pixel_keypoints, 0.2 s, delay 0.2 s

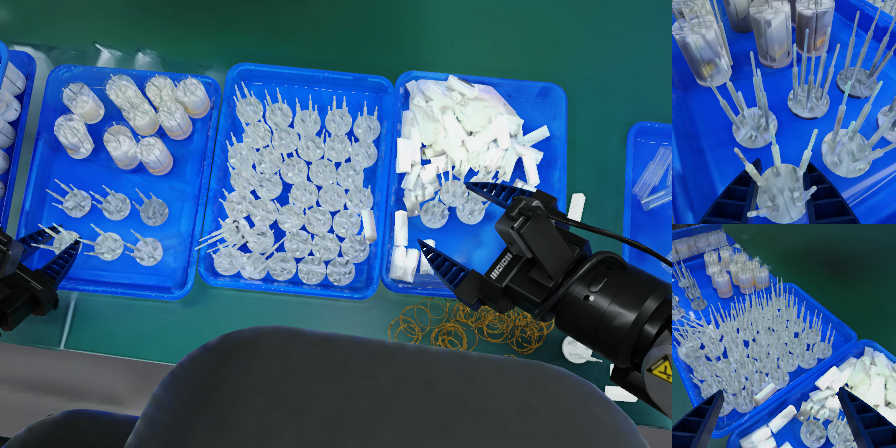R 131 -5 749, -66 -44 61, 65 -74 17, 82. L -377 22 927, 46 -58 67, 84 53 -11, 29. Camera 931, 0 -22 -98

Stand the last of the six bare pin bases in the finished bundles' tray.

R706570500586547499644442500 L163609503250544501212505504
